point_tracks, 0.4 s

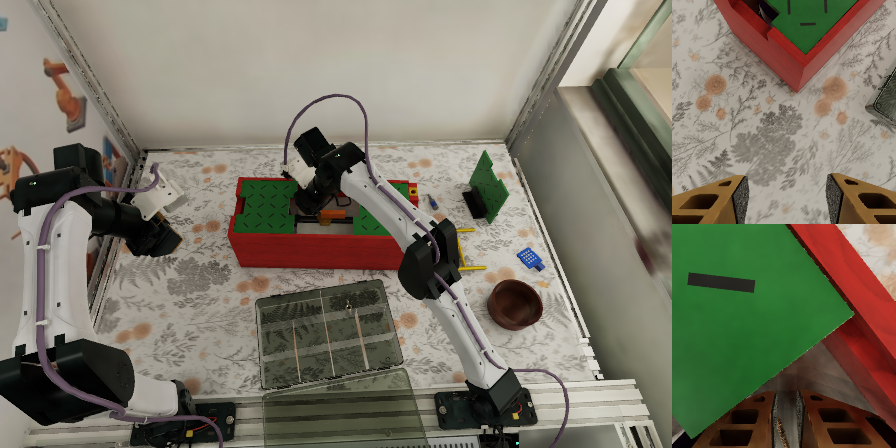R -69 -47 944, -36 29 89, 63 -63 46, 11. L -316 16 737, 35 20 91, 68 62 -40, 41. Camera 879, 1 -54 -84
0: (323.8, 185.9, 0.838)
1: (303.3, 208.5, 0.937)
2: (311.6, 201.0, 0.951)
10: (114.4, 219.5, 0.627)
11: (178.0, 242.8, 0.725)
12: (161.7, 222.6, 0.749)

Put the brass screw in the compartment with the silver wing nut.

0: (324.4, 186.6, 0.839)
1: (305.4, 209.5, 0.939)
2: (313.8, 201.9, 0.953)
10: (114.3, 219.4, 0.627)
11: (177.9, 242.6, 0.725)
12: (161.8, 222.5, 0.749)
